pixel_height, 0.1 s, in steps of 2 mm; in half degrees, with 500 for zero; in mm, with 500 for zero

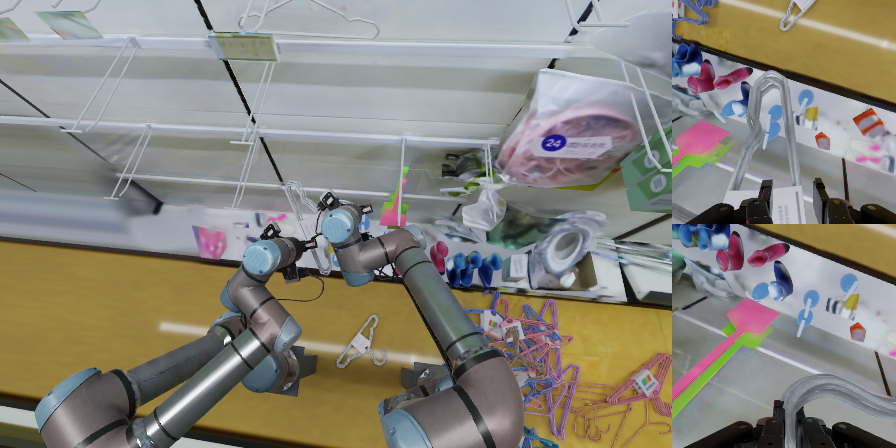R -9 941 435, 13 84 53, -95 25 -16, 9. L -173 954 323, 17 90 40, -96 24 -12, 35. Camera 1883, -7 92 38, 100 8 0

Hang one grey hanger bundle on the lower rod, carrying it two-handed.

R357211474505501502491 L305245465500500500499
